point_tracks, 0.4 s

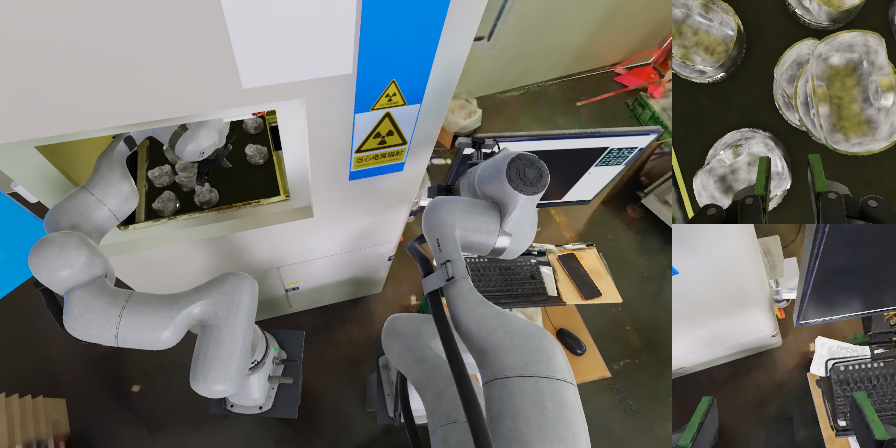R 293 -71 889, -1 2 100, 100 3 1, 86. L -446 -151 1184, -40 46 79, 2 -86 50, 26. Camera 1365, 2 -48 -88
0: (472.0, 190.4, 0.769)
1: (432.0, 195.1, 0.888)
2: (474.0, 196.5, 0.889)
10: (206.3, 156.9, 1.089)
11: (203.7, 173.3, 1.196)
12: (200.8, 184.2, 1.172)

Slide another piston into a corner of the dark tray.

10: (206.9, 157.1, 1.087)
11: (205.1, 173.7, 1.195)
12: (202.1, 184.4, 1.172)
